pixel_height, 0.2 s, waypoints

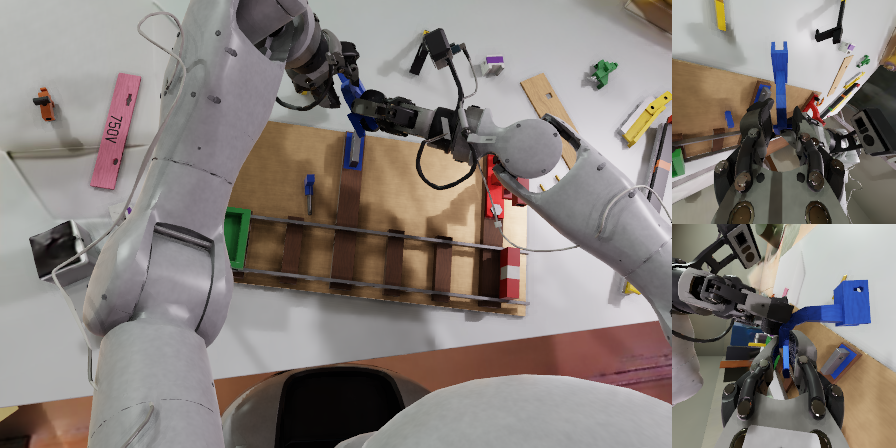R 132 725 354, -89 29 35, 40 86 32, 13. L 111 722 386, 53 85 9, 77 -52 36, 24. Camera 868, 13 96 24, 99 -14 0

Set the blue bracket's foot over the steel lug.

R359106143500500500487 L339079166500500499499
